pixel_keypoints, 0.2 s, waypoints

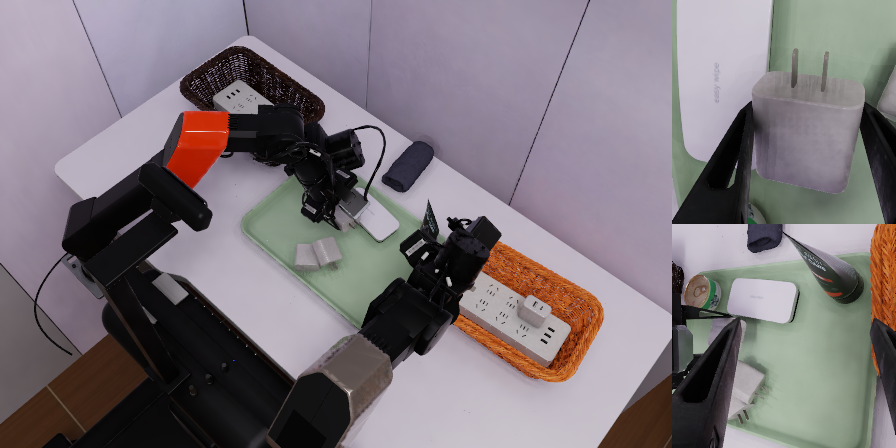R 165 32 1030, 19 -41 89, 70 69 17, 62. L 18 -14 1247, 43 56 70, -68 72 -16, 49. Camera 1115, 0 -55 -84

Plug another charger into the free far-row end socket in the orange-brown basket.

R599582502581504504620555502 L482433487508498487516483483
